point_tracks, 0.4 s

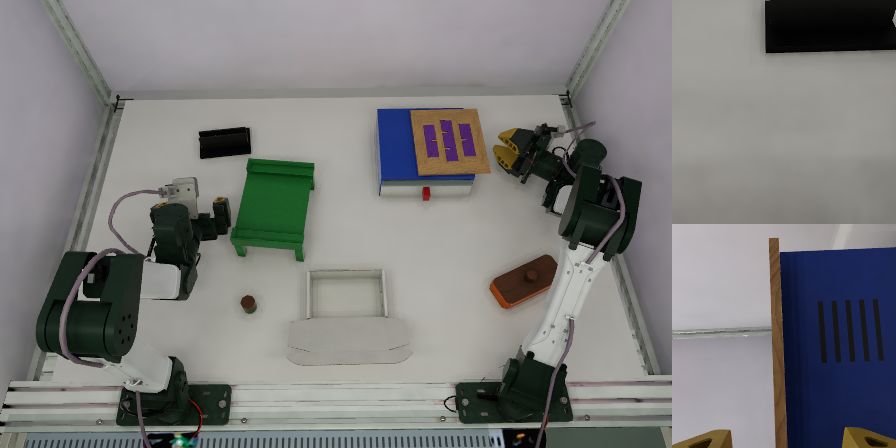R 366 -179 1114, -81 -50 31, -1 53 85, 35. L -293 -41 1046, -7 -58 81, 100 -9 2, 93. Camera 954, -1 -50 -87
0: (552.3, 168.6, 1.076)
1: (504.9, 134.8, 1.090)
2: (497.8, 151.5, 1.137)
10: (185.0, 239.4, 0.949)
11: (222.4, 202.0, 1.047)
12: (168.0, 206.6, 1.045)

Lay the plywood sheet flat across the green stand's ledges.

0: (551.3, 168.4, 1.077)
1: (503.4, 135.5, 1.089)
2: (496.7, 151.1, 1.135)
10: (185.0, 239.5, 0.949)
11: (222.4, 202.0, 1.047)
12: (168.0, 206.6, 1.045)
